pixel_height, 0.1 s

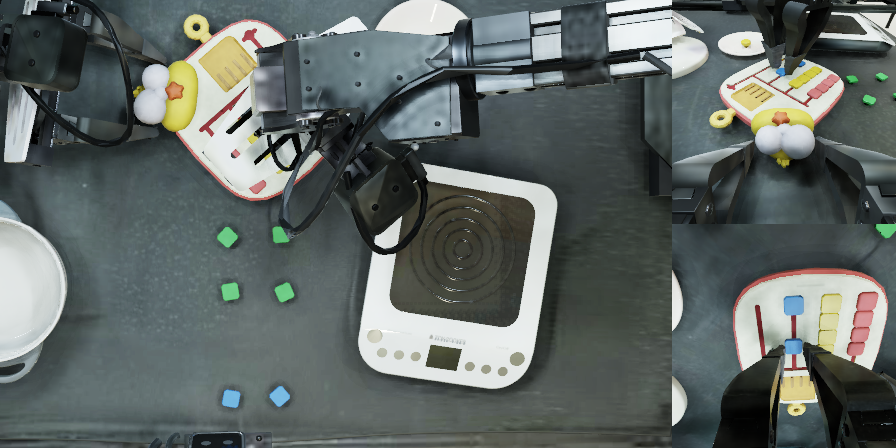R 48 844 92, -4 100 0, -75 -3 -66, 13. L -58 865 105, 87 47 -15, -14 -5 -99, 52. Camera 884, 11 99 0, 99 -11 0

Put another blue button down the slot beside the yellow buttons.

R283116039500499500487 L147093019500500500462
